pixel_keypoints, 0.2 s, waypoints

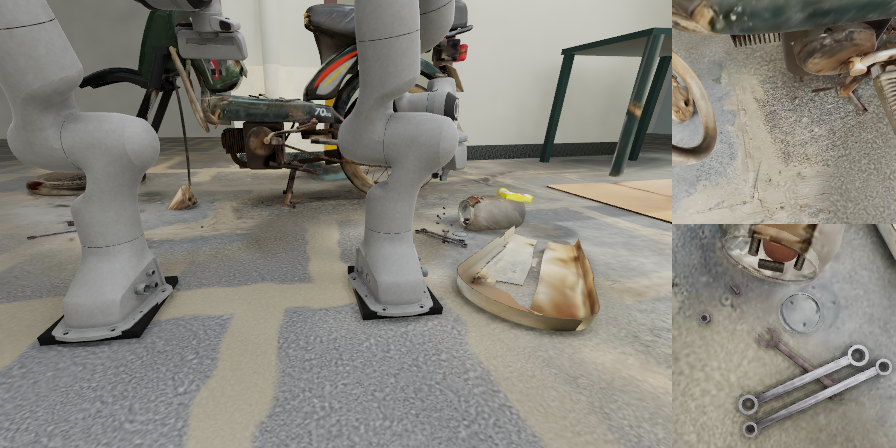R 333 -154 979, 11 92 38, 33 33 -89, 28. L -377 -486 963, -3 79 61, 100 4 0, 16. Camera 403, 0 -94 -35

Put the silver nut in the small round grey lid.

R603372505598426509609431501 L367206485385273489371274490
